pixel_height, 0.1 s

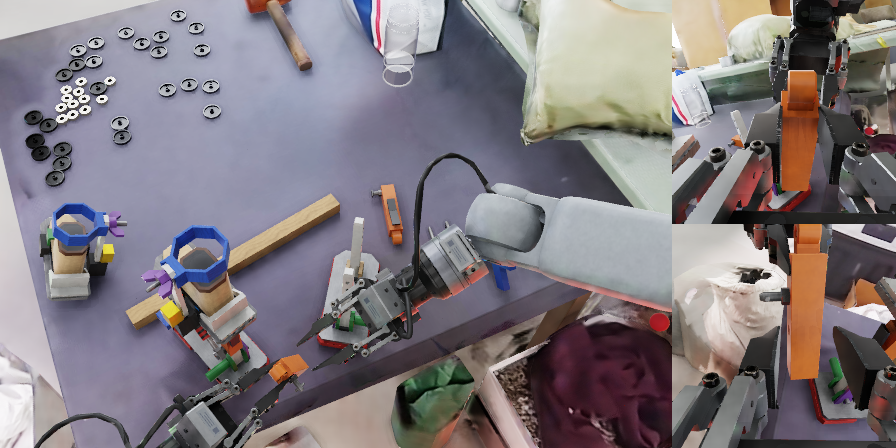R -30 837 349, -83 36 -43, -54 -28 79, 36. L -68 816 316, 76 -6 65, 65 23 -73, 23. Camera 1030, 0 84 55, 100 0 0

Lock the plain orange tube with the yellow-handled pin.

R317350195500500500499 L280372214500500500485
